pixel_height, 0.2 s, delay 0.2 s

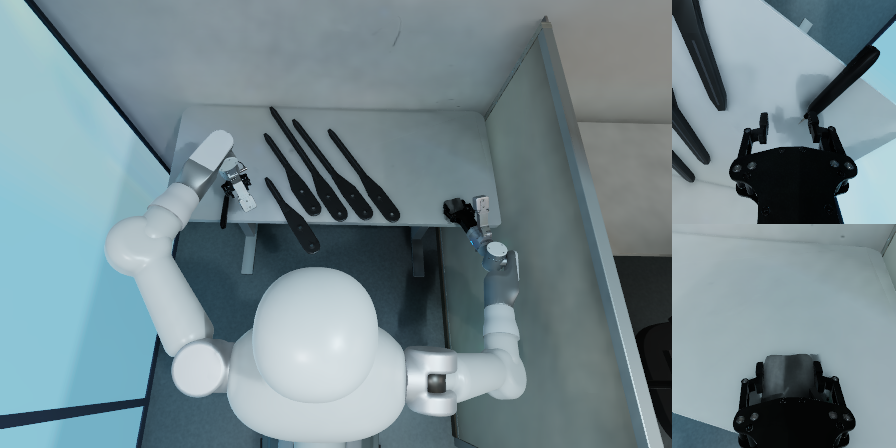R 446 1187 555, -22 42 88, 97 0 25, 59. L -303 1114 572, -4 100 7, -85 0 -53, 46. Camera 1202, 2 93 38, 100 -2 0

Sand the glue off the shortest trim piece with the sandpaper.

R455206014500500500511 L239189092500500500501
